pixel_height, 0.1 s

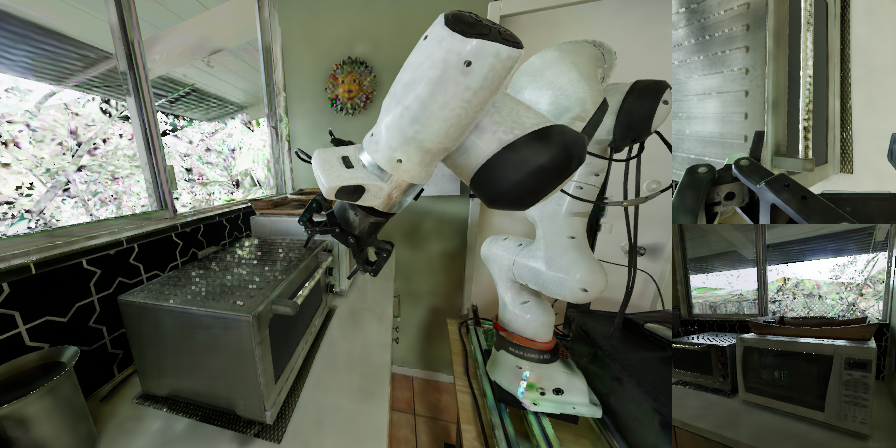R -20 156 387, -42 76 50, 79 57 -21, 89. Camera 477, -1 23 97, 100 4 0

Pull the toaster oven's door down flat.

R326264311500500500477
